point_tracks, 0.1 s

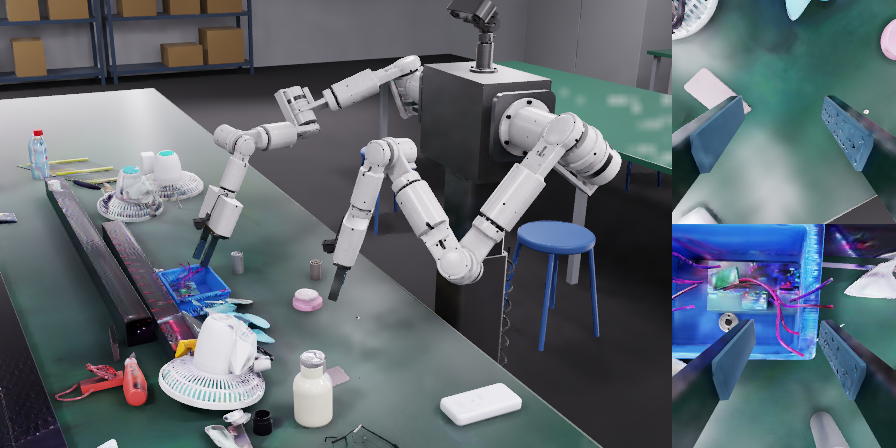R -353 90 2077, -38 91 14, -46 -32 83, 50. L 2 139 1725, -26 89 38, 18 -34 92, 63. Camera 880, 0 -94 -34
0: (217.7, 216.6, 2.060)
1: (205.5, 263.2, 2.048)
2: (197.1, 253.8, 2.106)
10: (351.6, 239.2, 1.680)
11: (340.0, 280.0, 1.764)
12: (333.4, 295.7, 1.687)

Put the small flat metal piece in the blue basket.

0: (211.9, 199.7, 2.159)
1: (203.3, 244.7, 2.154)
2: (196.6, 236.1, 2.214)
